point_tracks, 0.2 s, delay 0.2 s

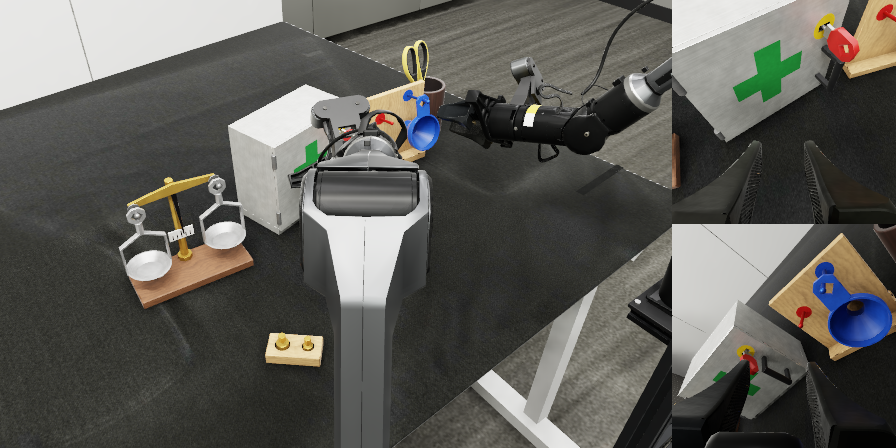R 195 -179 1007, -76 -18 62, 55 32 77, 42. L 1 -74 923, -18 2 98, 97 -18 18, 29. Camera 685, -1 -77 -64
0: (521.1, 122.4, 0.933)
1: (445.0, 108.2, 0.983)
2: (459.9, 125.3, 1.031)
10: (352.7, 167.0, 0.805)
11: (352.0, 173.3, 0.927)
12: (321.0, 178.7, 0.918)

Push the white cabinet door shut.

0: (520.4, 122.4, 0.933)
1: (444.7, 107.5, 0.983)
2: (459.2, 124.7, 1.031)
10: (335.7, 181.7, 0.756)
11: (337.5, 190.8, 0.878)
12: (304.3, 197.8, 0.869)
